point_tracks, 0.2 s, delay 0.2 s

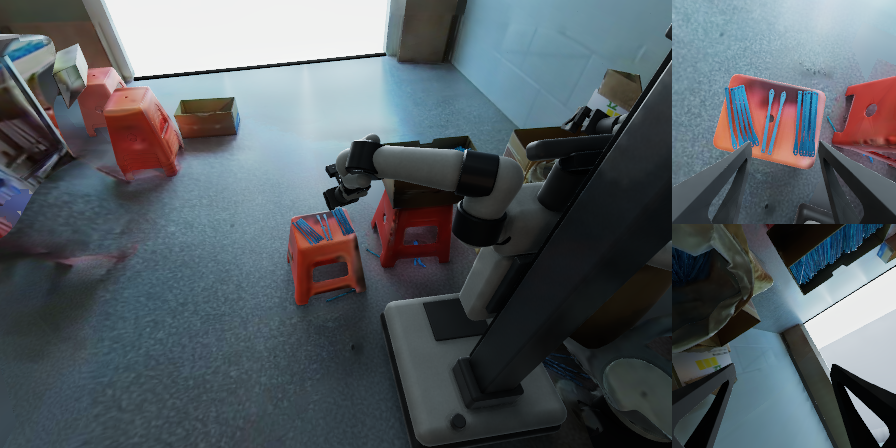R 664 -247 997, -12 -13 98, -87 -46 -16, 89. L 0 -80 1289, -25 19 95, 89 -33 31, 62. Camera 1375, 0 -67 -74
0: (616.6, 128.1, 0.879)
1: (593.3, 143.7, 1.006)
2: (562.8, 123.8, 0.988)
10: (345.6, 192.0, 1.176)
11: (346.4, 197.8, 1.302)
12: (325.6, 204.9, 1.277)

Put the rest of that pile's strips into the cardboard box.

10: (336.8, 202.6, 1.179)
11: (337.8, 206.1, 1.307)
12: (315.6, 215.4, 1.276)
